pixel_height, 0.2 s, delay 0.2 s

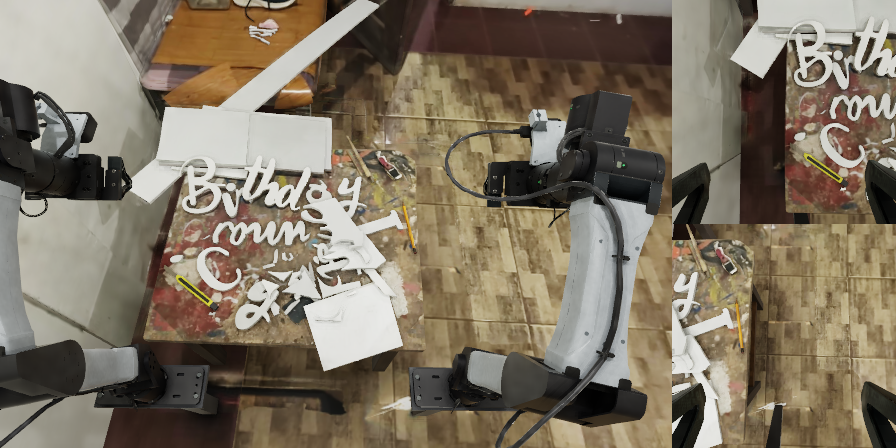R 308 560 378, -1 86 51, 100 1 0, 98. L -393 571 389, 1 88 47, 100 -1 0, 98. Camera 883, 1 88 48, 100 -1 0

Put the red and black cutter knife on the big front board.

R494180294500493500494 L123197283493494497494
